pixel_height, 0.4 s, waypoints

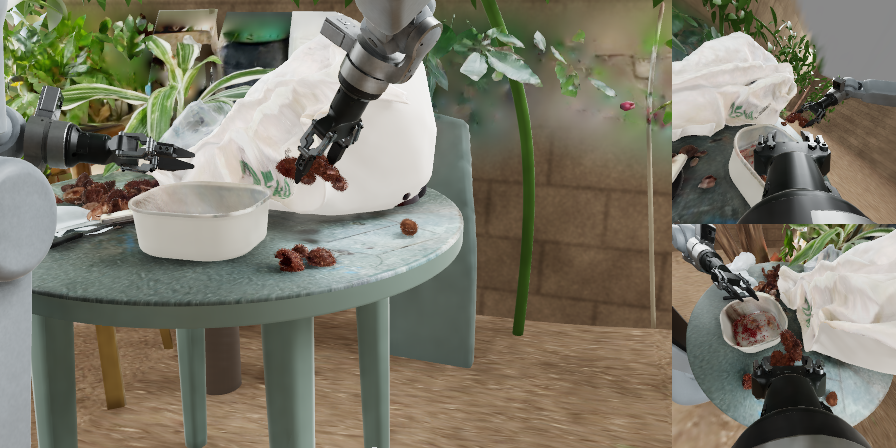R -38 237 1076, -41 82 40, 61 -8 79, 69. L -240 220 1098, 98 15 15, 21 -49 -85, 58. Camera 359, 0 29 96, 100 0 0

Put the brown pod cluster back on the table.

R316197076495507505459 L184163135531491502501
